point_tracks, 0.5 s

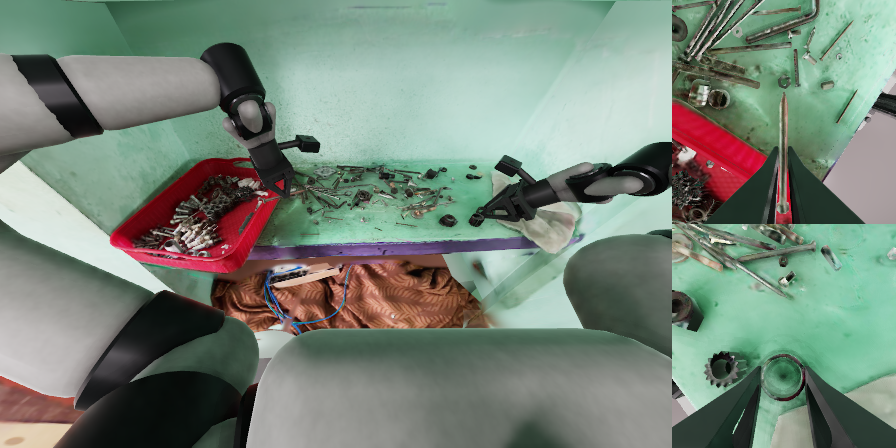R 397 -35 553, -46 28 84, 66 -53 54, 36. L -121 -74 499, 16 61 77, 48 64 -61, 8. Base. Camera 391, 1 -69 -72
0: (546.9, 191.6, 0.452)
1: (484.4, 216.0, 0.538)
2: (490.3, 205.4, 0.568)
10: (263.0, 147.3, 0.406)
11: (286.6, 196.0, 0.490)
12: (282.8, 189.6, 0.507)
base: (0.000, 0.000, 0.000)

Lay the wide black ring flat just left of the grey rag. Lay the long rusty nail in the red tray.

0: (544.8, 193.4, 0.456)
1: (482.4, 218.7, 0.538)
2: (489.6, 205.6, 0.575)
10: (237.9, 148.7, 0.404)
11: (265.8, 195.4, 0.493)
12: (261.5, 191.1, 0.505)
base: (0.000, 0.000, 0.001)
